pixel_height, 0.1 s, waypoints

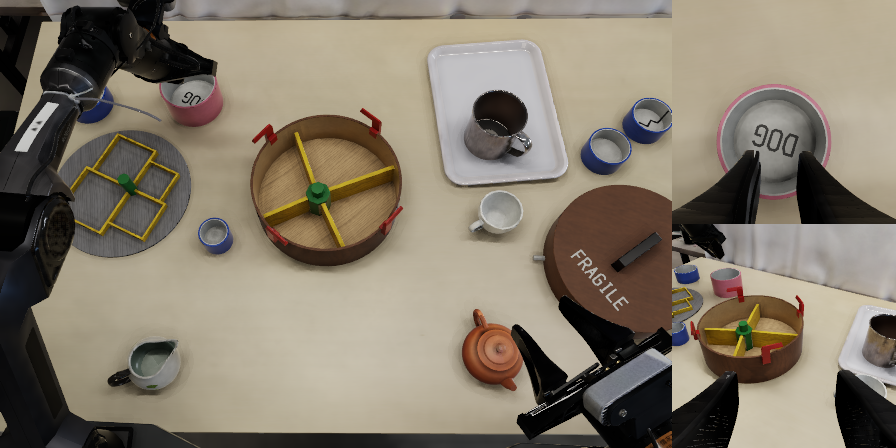R 202 588 128, -46 30 84, 88 -1 48, 53. L -248 720 542, 7 88 47, 98 2 -19, 22. Camera 849, -1 93 37, 100 1 0

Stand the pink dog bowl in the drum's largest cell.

R547325261499499499499 L147058125503480497499
